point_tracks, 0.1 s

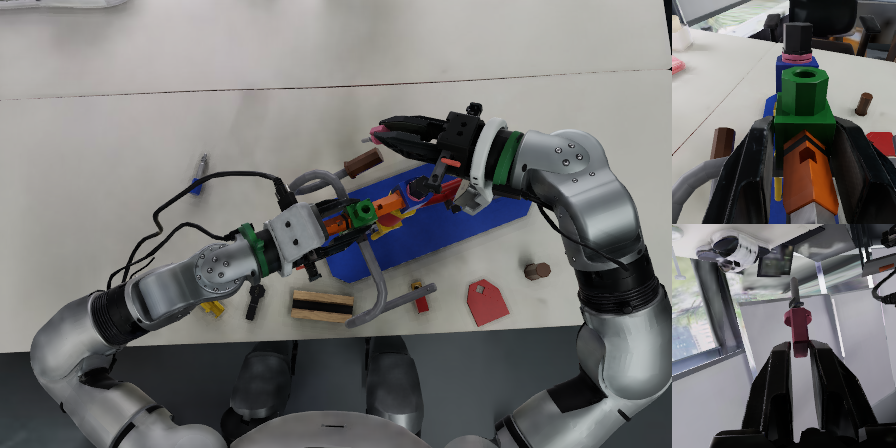R 52 -93 567, -87 -28 42, -42 86 -30, 7. L 24 -8 651, 89 -34 29, 39 91 -14, 26. Camera 862, -1 -15 -99
0: (506.1, 158.6, 0.517)
1: (393.2, 120.6, 0.571)
2: (382.7, 142.5, 0.563)
10: (259.9, 253.8, 0.616)
11: (364.6, 234.9, 0.648)
12: (348.9, 198.8, 0.654)

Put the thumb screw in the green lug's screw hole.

0: (498.2, 162.6, 0.507)
1: (381.9, 144.2, 0.570)
2: (376.4, 161.8, 0.564)
10: (259.9, 253.9, 0.616)
11: (360.1, 224.7, 0.650)
12: (353.2, 209.0, 0.652)
